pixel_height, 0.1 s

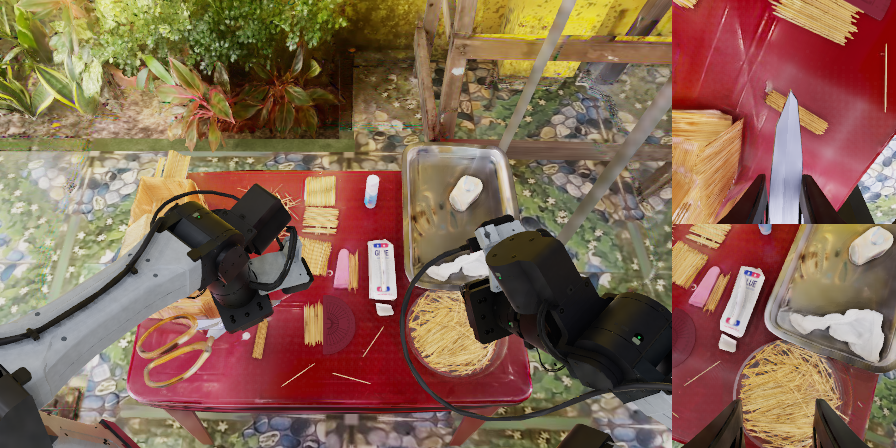R 186 639 266, -21 79 58, 94 0 34, 36. L -126 735 273, 6 100 6, 43 2 -90, 18. Camera 856, 0 87 49, 100 0 0

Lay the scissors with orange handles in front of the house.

R477289210498499499501 L237332110496544506482
